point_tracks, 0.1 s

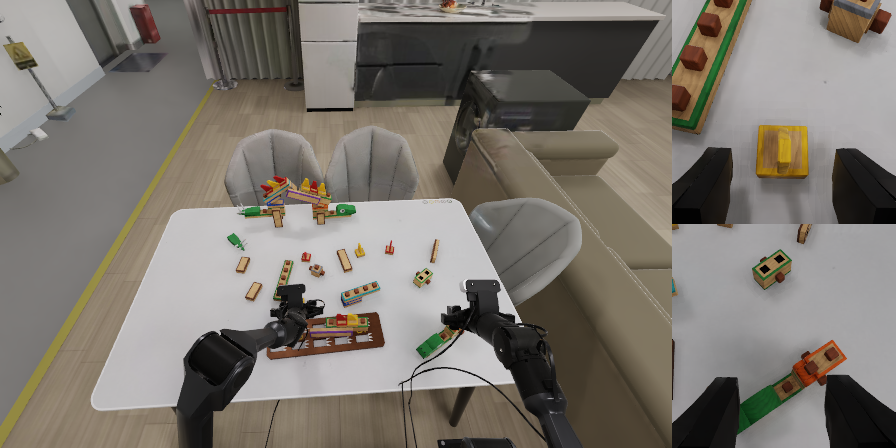R 310 210 733, 0 3 100, 100 0 0, 43. L -118 257 964, -4 -1 100, 100 -4 4, 52. Camera 907, 0 -69 -72
0: (488.8, 326.2, 0.613)
1: (451.0, 310.8, 0.733)
2: (477.0, 310.8, 0.733)
10: (295.2, 316.5, 0.844)
11: (310.3, 304.1, 0.966)
12: (287.5, 305.2, 0.963)

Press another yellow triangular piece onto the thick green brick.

0: (488.8, 326.1, 0.613)
1: (450.8, 310.8, 0.733)
2: (477.1, 310.9, 0.733)
10: (295.8, 313.6, 0.855)
11: (310.3, 301.0, 0.976)
12: (288.0, 302.4, 0.973)
